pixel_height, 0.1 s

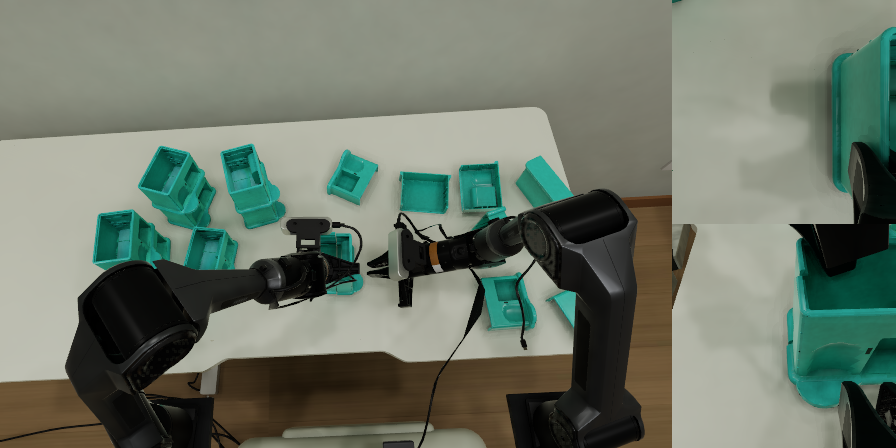R 44 792 250, -85 52 0, 1 1 100, 12. L -68 779 253, 0 94 35, 100 0 0, 2. Camera 852, -4 91 40, 100 4 0

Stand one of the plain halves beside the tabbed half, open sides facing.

R374269060500500500499 L318267071500500500498
